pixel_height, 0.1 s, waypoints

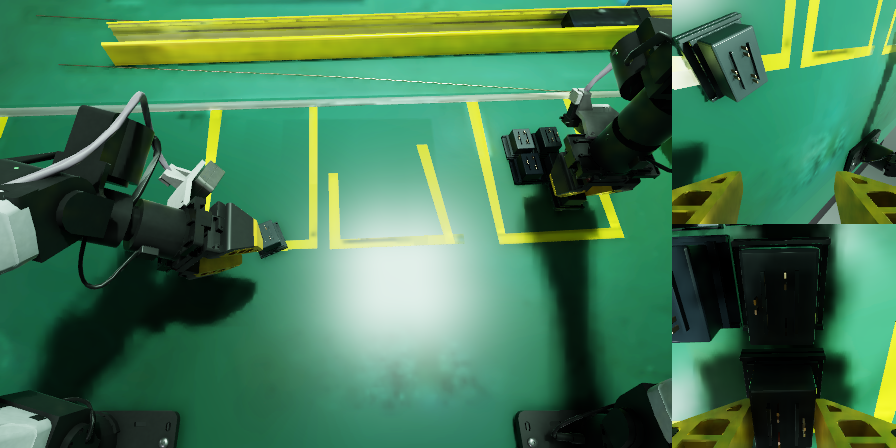R 350 519 279, -1 100 -3, 100 1 2, 28. L -119 476 168, 73 69 2, 68 -72 13, 46. Camera 563, 0 92 39, 100 0 0

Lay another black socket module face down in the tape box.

R576188044499500500472 L243250087499500500500
